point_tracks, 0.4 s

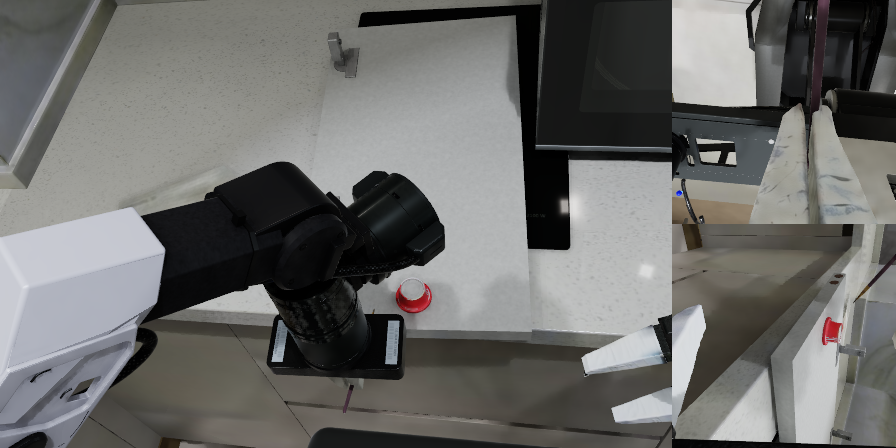R 253 151 626, -85 34 39, -52 -59 -62, 100. L 15 137 607, 20 57 80, 97 -3 -22, 4. Camera 696, -19 -55 -81
0: (752.0, 353.2, 0.579)
1: (626.4, 415.5, 0.663)
2: (591.0, 357.5, 0.589)
10: (324.7, 315.8, 0.511)
11: (366.5, 377.6, 0.604)
12: (339.7, 377.0, 0.610)

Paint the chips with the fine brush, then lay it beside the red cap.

0: (752.0, 353.3, 0.579)
1: (626.5, 415.8, 0.663)
2: (590.8, 357.3, 0.589)
10: (282.2, 387.9, 0.519)
11: (328.4, 422.2, 0.620)
12: (307.3, 421.0, 0.625)
